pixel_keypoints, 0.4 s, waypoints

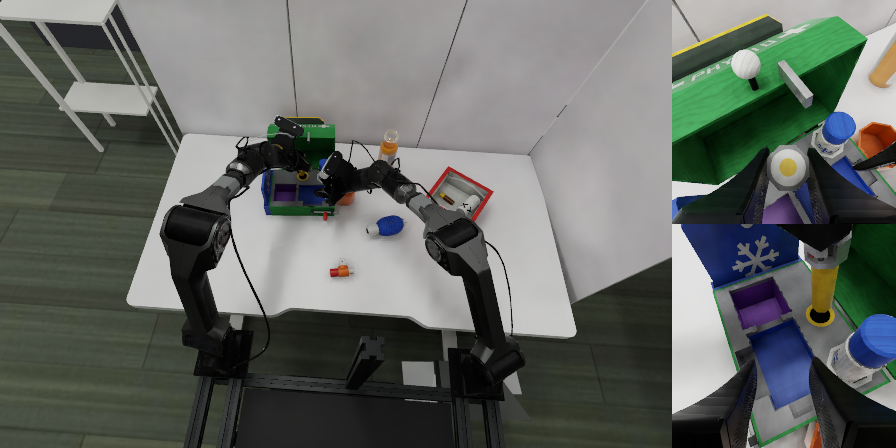R -39 -106 1038, -72 7 69, 39 -78 49, 40. L -105 -188 1005, 32 -18 93, 86 47 -20, 26. Camera 961, 2 -48 -88

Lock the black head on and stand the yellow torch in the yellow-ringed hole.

R518435500482458498491433502 L441405511465405511459400506
